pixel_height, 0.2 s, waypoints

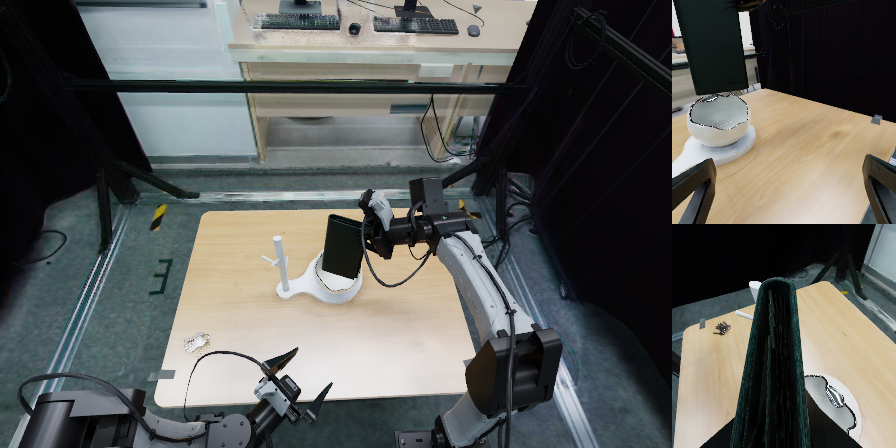R 55 596 442, -86 46 21, 29 11 95, 15. L -34 725 193, 68 2 74, 74 3 -68, 97. Camera 885, 2 78 62, 100 -3 0

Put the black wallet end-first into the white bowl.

R350231299513491498485 L308374145498501506501
